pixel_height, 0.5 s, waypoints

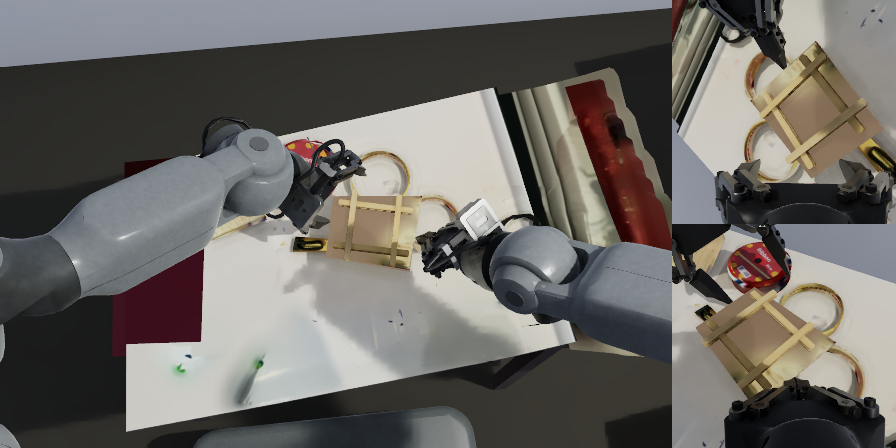R 124 1078 379, -34 85 41, 75 -1 66, 0. L 14 1058 439, 43 87 25, -60 48 -64, 89. Camera 1124, 0 94 35, 100 0 0

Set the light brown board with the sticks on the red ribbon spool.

R378202046501499502500 L313161067500500499500
